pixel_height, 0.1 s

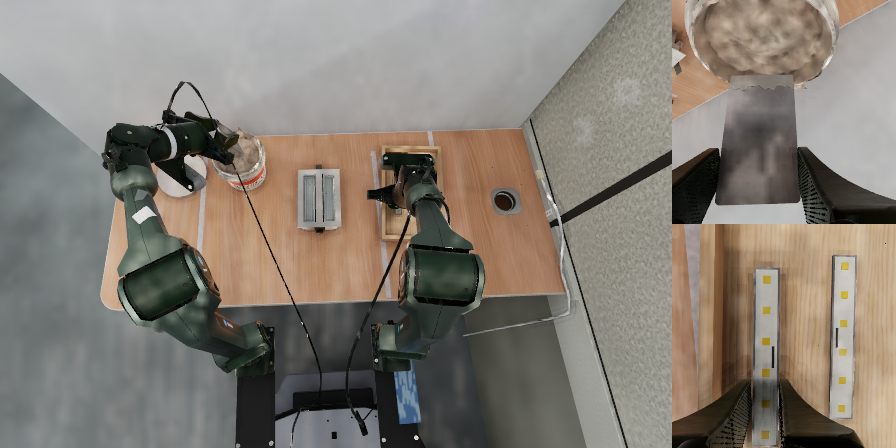R 159 820 348, 1 97 24, 100 0 -2, 16. L -231 649 427, 44 67 59, -80 0 60, 49. Camera 850, 1 94 33, 100 -1 0

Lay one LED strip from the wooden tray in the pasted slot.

R387195076497498499484 L223133201500500500459
